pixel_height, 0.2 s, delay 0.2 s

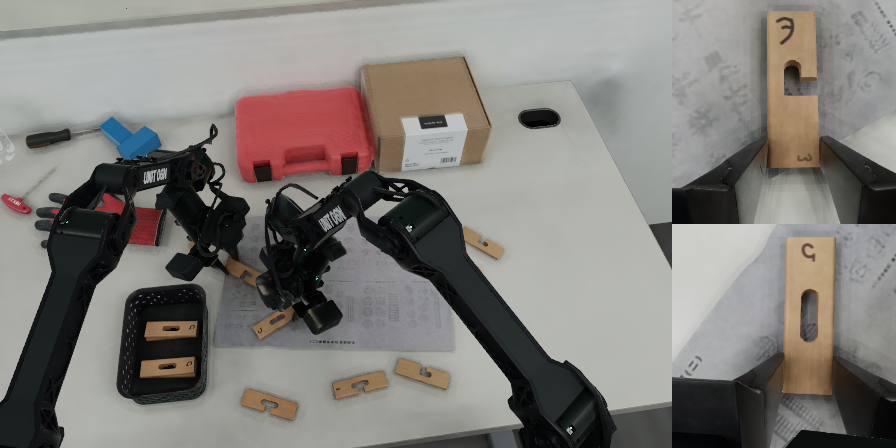R -80 935 452, -28 94 -19, -55 0 83, 28. L -206 935 549, 36 91 -21, -49 -1 -87, 28. Camera 949, 0 83 56, 100 0 0

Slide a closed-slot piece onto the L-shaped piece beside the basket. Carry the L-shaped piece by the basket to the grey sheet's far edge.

R292302048503499503472 L228263014500500500472
